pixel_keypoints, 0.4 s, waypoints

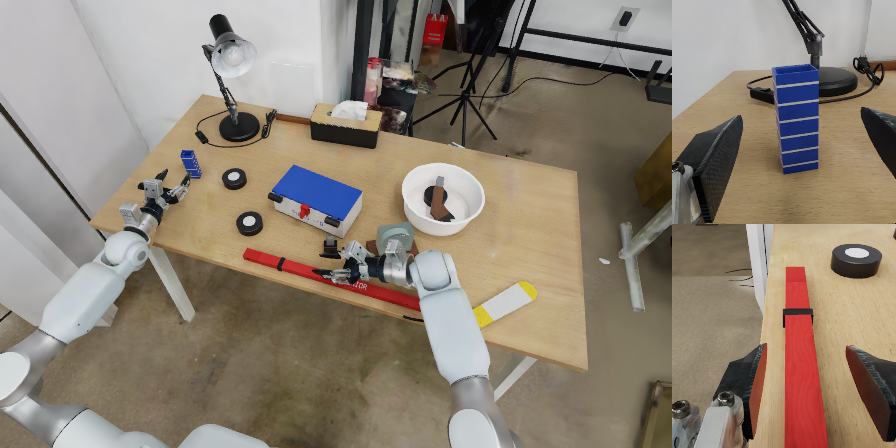R -43 101 1033, -88 -1 48, 32 -75 57, 49. L -475 -155 1210, 20 -75 62, 98 16 -12, 69. Camera 952, 0 -61 -79

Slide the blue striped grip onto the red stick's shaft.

R508560519464571520472543515 L325466500358426500329419500
